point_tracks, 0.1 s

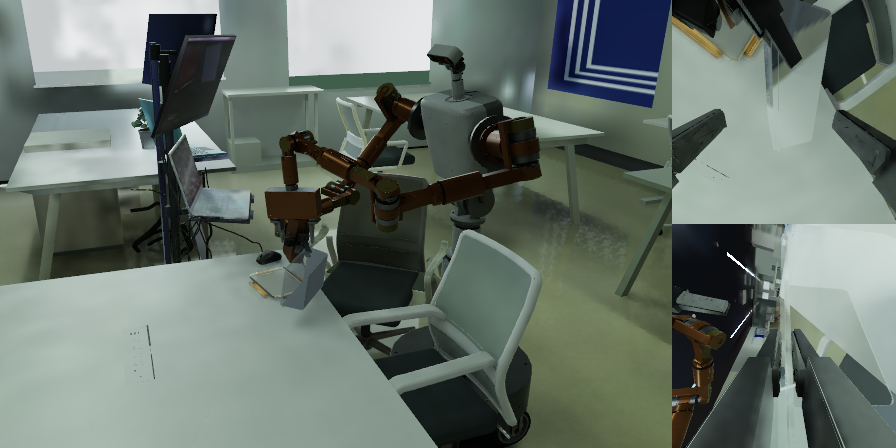R -87 87 1831, 36 45 -82, -22 89 39, 6. L -113 42 1766, 8 94 33, 95 2 -31, 84. Camera 896, 0 -94 -34
0: (295.8, 234.2, 1.929)
1: (308.6, 248.7, 1.826)
2: (306.9, 256.0, 1.836)
10: (293.2, 199.5, 1.726)
11: (314.1, 238.9, 1.749)
12: (281.4, 237.8, 1.782)

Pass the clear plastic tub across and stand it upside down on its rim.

0: (293.0, 235.8, 1.937)
1: (305.4, 248.8, 1.833)
2: (304.8, 254.7, 1.840)
10: (293.2, 199.4, 1.726)
11: (314.0, 238.8, 1.749)
12: (281.4, 237.8, 1.782)
